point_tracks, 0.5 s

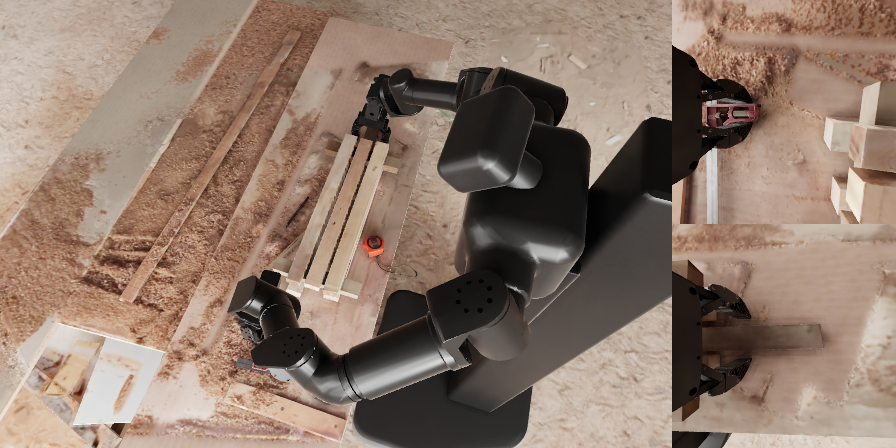R 115 -284 1685, -4 44 90, 95 30 -10, 75. L -188 320 1333, 0 51 86, 97 19 -11, 34. Camera 1329, 0 -50 -86
0: (373.3, 118.8, 1.577)
1: (356.3, 137.1, 1.689)
2: (382.8, 144.9, 1.680)
10: (260.7, 327.8, 1.230)
11: (276.1, 344.3, 1.330)
12: (257.1, 339.9, 1.336)

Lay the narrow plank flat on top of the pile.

0: (372.3, 122.0, 1.572)
1: (354.6, 141.9, 1.681)
2: (381.2, 149.7, 1.671)
10: (261.2, 328.3, 1.230)
11: (270.6, 343.4, 1.333)
12: (263.5, 341.8, 1.335)
